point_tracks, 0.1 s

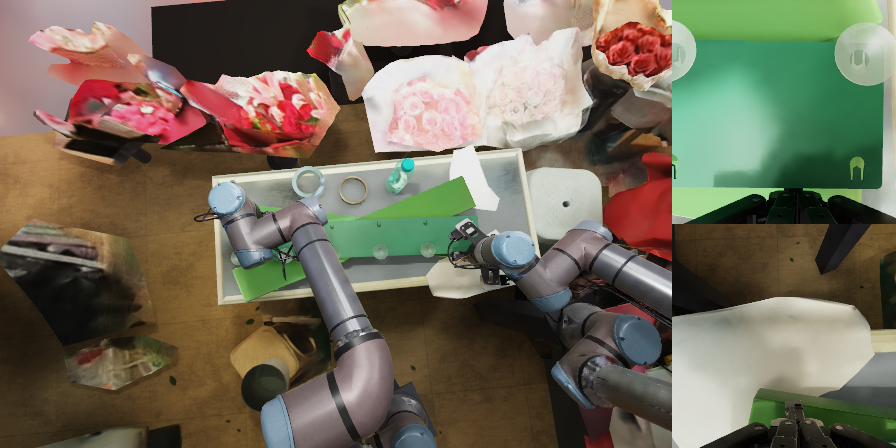R 376 95 1098, 0 14 99, -100 5 -1, 0. L -237 -7 1125, 1 15 99, -100 5 0, 0. Camera 1176, 0 -15 -99
0: (481.6, 254.3, 0.979)
1: (469.2, 256.6, 1.098)
2: (462.4, 256.9, 1.098)
10: (246.5, 214.6, 1.006)
11: (252.8, 221.9, 1.125)
12: (259.5, 221.6, 1.125)

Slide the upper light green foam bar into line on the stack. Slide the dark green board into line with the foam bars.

0: (481.5, 253.6, 0.980)
1: (469.1, 255.9, 1.099)
2: (462.2, 256.3, 1.099)
10: (246.2, 215.2, 1.006)
11: (252.4, 222.4, 1.125)
12: (259.2, 222.1, 1.125)
